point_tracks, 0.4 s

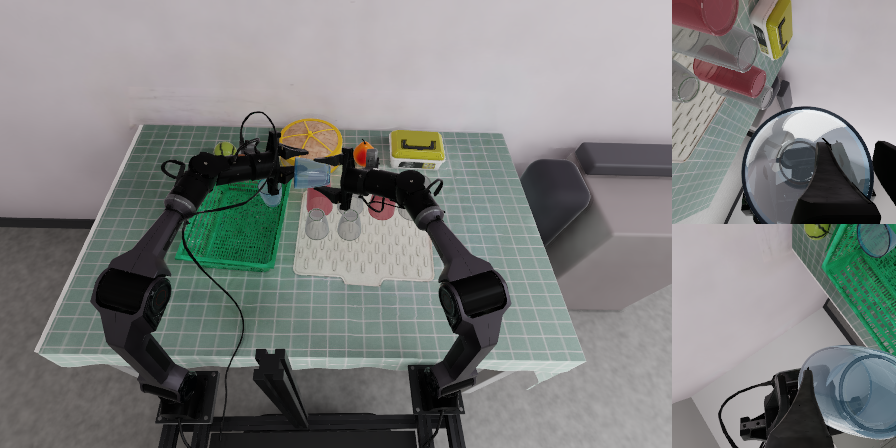R -37 -118 841, -86 -23 46, -3 91 41, 61. L -81 -149 824, 80 -23 56, 12 -85 -51, 34. Camera 926, 3 -56 -83
0: (365.9, 183.2, 0.786)
1: (320.8, 157.1, 0.825)
2: (320.4, 190.3, 0.858)
10: (253.0, 167.0, 0.757)
11: (301.7, 148.8, 0.810)
12: (300.2, 170.6, 0.838)

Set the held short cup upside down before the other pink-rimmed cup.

0: (373.0, 182.7, 0.785)
1: (327.3, 160.5, 0.827)
2: (327.0, 186.4, 0.853)
10: (240.8, 166.7, 0.741)
11: (291.6, 147.5, 0.792)
12: (290.6, 169.9, 0.821)
